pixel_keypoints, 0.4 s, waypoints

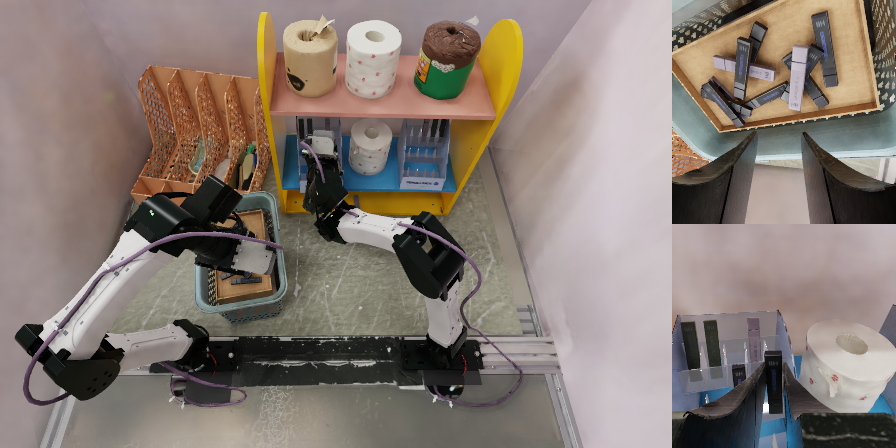R -13 -203 900, 16 -93 32, 98 12 -15, 13. L -236 63 782, 22 30 93, -23 94 -25, 35. Camera 951, 3 -51 -86

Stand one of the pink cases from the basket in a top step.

R489433520495369518502371519 L374522560390575539401537553
